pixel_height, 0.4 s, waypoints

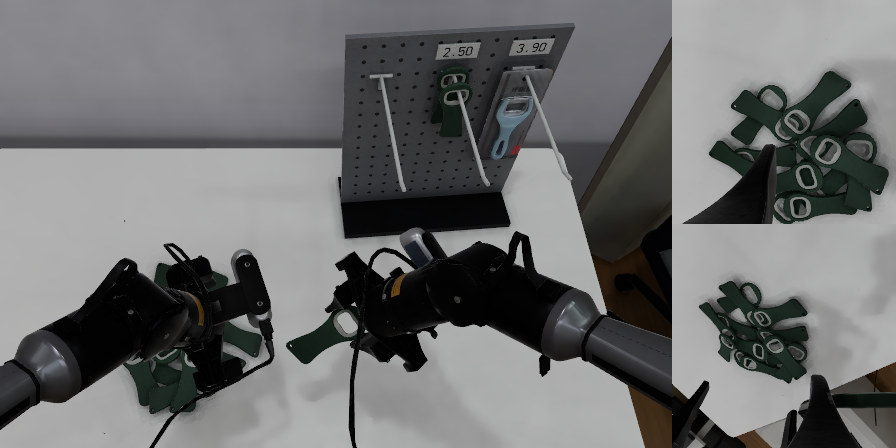R 22 623 255, -47 86 18, 56 45 -69, 45. L -143 661 267, 10 94 33, 34 28 -90, 99. Camera 844, 1 84 54, 100 -1 0

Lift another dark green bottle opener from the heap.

R442257286563444446487 L137296154473513511501
